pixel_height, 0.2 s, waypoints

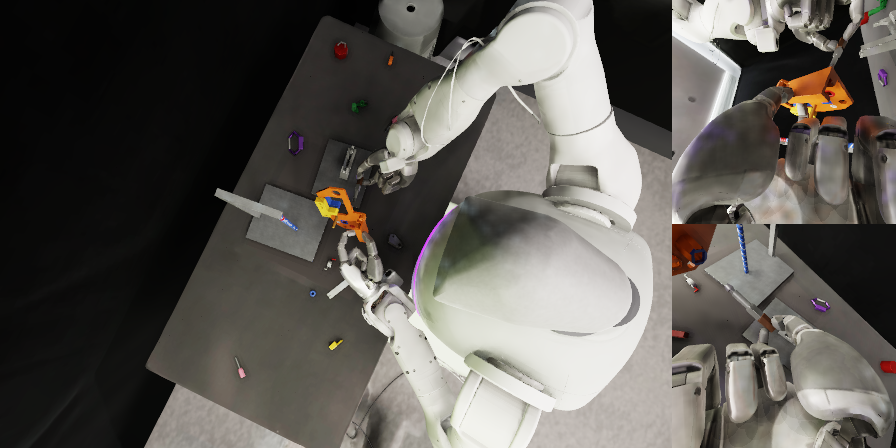R 68 960 211, -83 46 -32, -56 -68 47, 12, tips -48 -77 196, -46 -95 195, -29 -70 100, -9 -76 95, 8 -85 85. L 56 891 62, 12 -14 98, -93 34 16, 14, tips -43 86 191, -41 107 191, -23 78 97, -4 79 90, 17 85 83. Camera 1089, 0 100 9, 100 0 0

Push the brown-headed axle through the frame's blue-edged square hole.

R361180130500500500488t500500500i500500500 L359233198500500500486t500500500i500500500
